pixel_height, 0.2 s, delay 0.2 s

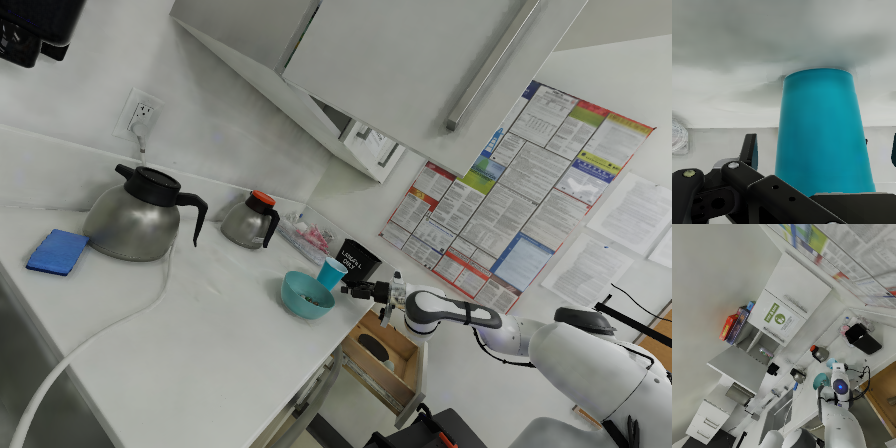R 233 318 922, -84 47 26, -30 -1 -95, 89. Camera 381, 9 15 98, 85 -53 0

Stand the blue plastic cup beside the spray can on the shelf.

R339286055502498501500
